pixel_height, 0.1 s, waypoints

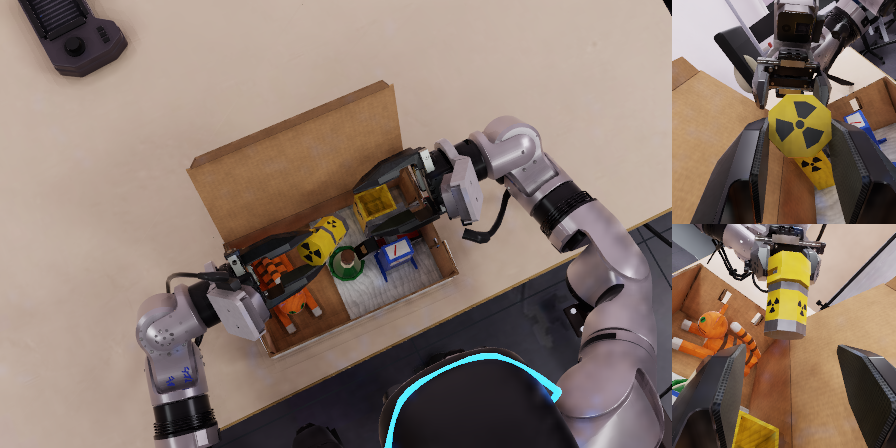R 40 786 193, -90 5 -43, -38 -59 71, 53. L -29 767 141, 89 -3 45, 40 54 -74, 33. Camera 918, 0 98 22, 100 0 0

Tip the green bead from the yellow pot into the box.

R372209132500501499501 L315246152506503501467
